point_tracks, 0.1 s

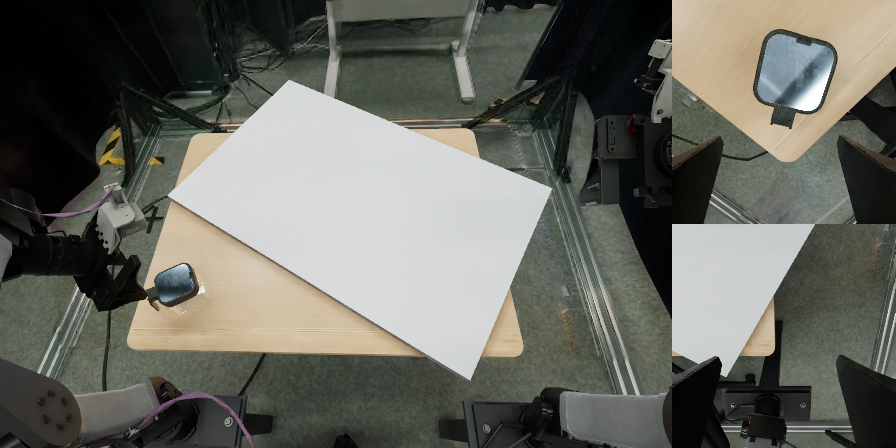R 378 -36 464, 4 4 100, 100 1 -4, 87. L -366 93 619, 45 15 88, 66 61 -44, 87. Camera 724, -5 -50 -86
0: (710.0, 183.1, 0.344)
1: (576.3, 196.7, 0.466)
2: (658.8, 197.0, 0.462)
10: (53.4, 274.4, 0.513)
11: (144.2, 296.7, 0.595)
12: (120.2, 256.2, 0.642)

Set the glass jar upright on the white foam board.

10: (56.3, 277.9, 0.529)
11: (143.5, 302.6, 0.607)
12: (126.8, 257.1, 0.655)
